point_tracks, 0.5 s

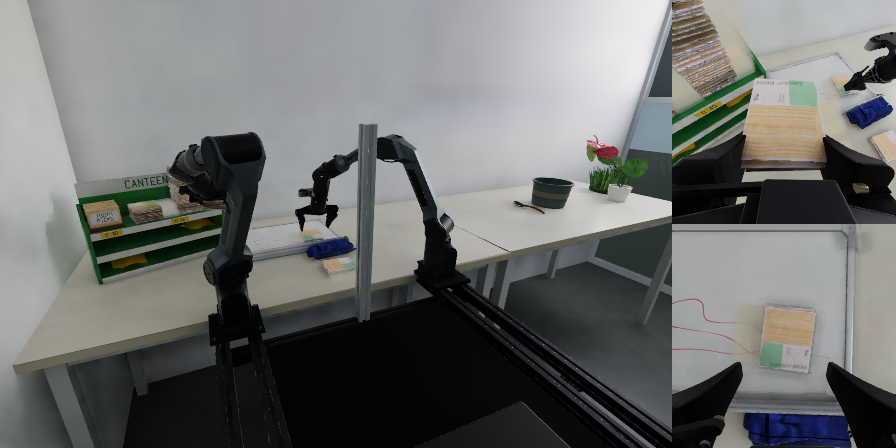R -81 5 1254, -16 79 60, 91 -12 40, 99. L -351 -65 980, -2 39 92, 100 3 1, 69. Camera 519, 1 -93 -36
0: (318.8, 199.1, 1.182)
1: (299.9, 227.3, 1.230)
2: (329.2, 223.5, 1.278)
10: (204.0, 181.8, 0.870)
11: (233.1, 202.7, 0.981)
12: (203.0, 201.9, 0.980)

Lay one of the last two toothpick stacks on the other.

0: (316.3, 200.1, 1.190)
1: (298.6, 228.0, 1.243)
2: (328.8, 224.5, 1.281)
10: (164.3, 179.5, 0.841)
11: (177.9, 199.1, 0.958)
12: (147.3, 203.5, 0.915)
